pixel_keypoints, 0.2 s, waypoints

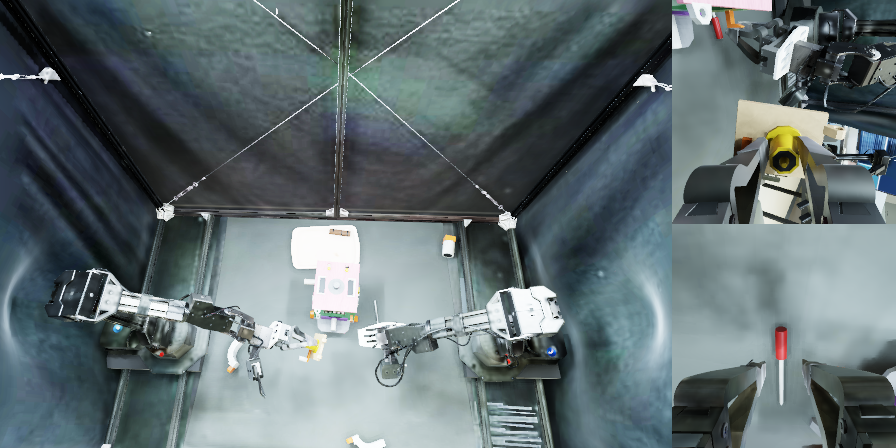R 130 317 1188, -4 21 98, -100 6 -6, 30. L -63 301 1011, 89 37 26, 39 -34 -85, 21. Camera 1254, 2 -44 -90

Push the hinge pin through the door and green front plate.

R551665501555663500535665501 L430656510476674514474679493
